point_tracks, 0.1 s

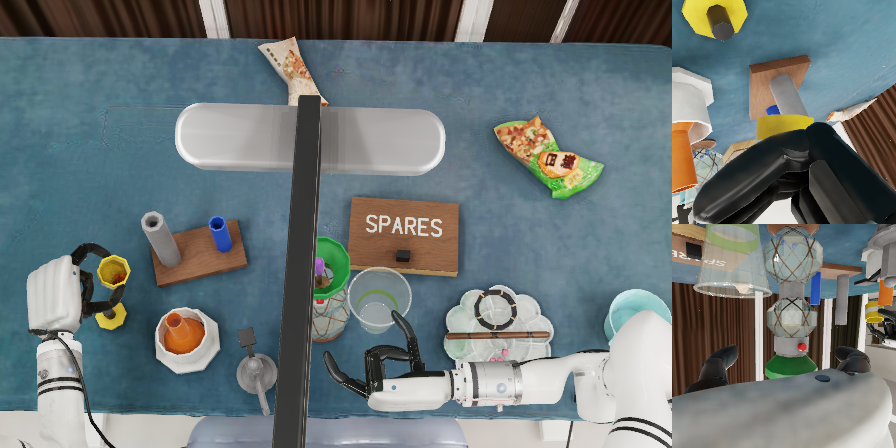R 38 151 1061, -49 -65 58, -86 47 -20, 99, tips -2 74 140, -10 162 144, -18 70 92, -34 75 80, -51 77 69. L -331 73 1152, 60 -25 76, -40 -91 2, 43, tips 0 93 124, 16 132 147, 20 69 88, 37 74 78, 53 77 69. Camera 1209, 0 -42 -91
0: (411.6, 403.3, 0.991)
1: (400.2, 313.3, 1.073)
2: (326.3, 356.3, 1.049)
3: (-0.002, 0.074, 0.140)
4: (-0.010, 0.162, 0.144)
5: (-0.018, 0.070, 0.092)
6: (-0.034, 0.075, 0.080)
7: (-0.051, 0.077, 0.069)
10: (41.3, 298.7, 1.060)
11: (104.6, 253.4, 1.152)
12: (121.5, 292.4, 1.151)
13: (0.000, 0.093, 0.124)
14: (0.016, 0.132, 0.147)
15: (0.020, 0.069, 0.088)
16: (0.037, 0.074, 0.078)
17: (0.053, 0.077, 0.069)

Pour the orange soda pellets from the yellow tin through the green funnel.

0: (411.8, 403.4, 0.991)
1: (401.9, 312.5, 1.073)
2: (324.8, 357.3, 1.048)
10: (66.7, 289.7, 1.037)
11: (132.4, 250.4, 1.129)
12: (142.9, 281.8, 1.130)
13: (0.000, 0.093, 0.125)
